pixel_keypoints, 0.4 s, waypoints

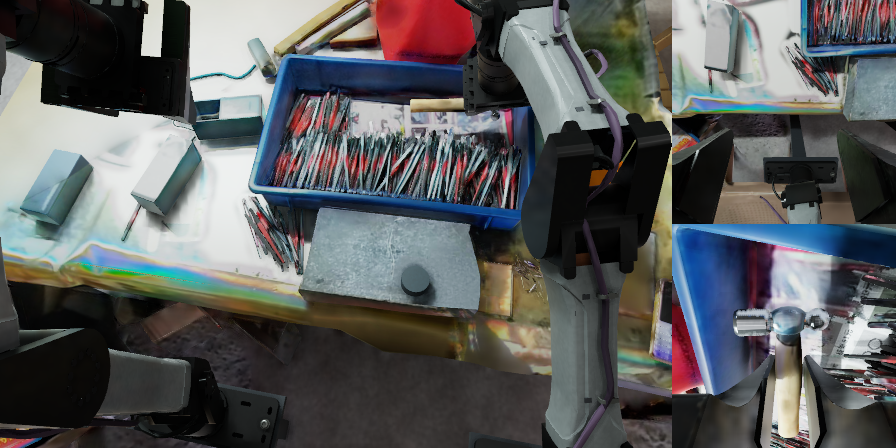R 228 -198 778, 30 15 94, -2 99 -15, 22. L -197 -123 498, 17 -7 98, 98 13 -16, 87. Camera 693, -8 -43 -90

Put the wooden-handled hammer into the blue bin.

R636282537638319529639336534
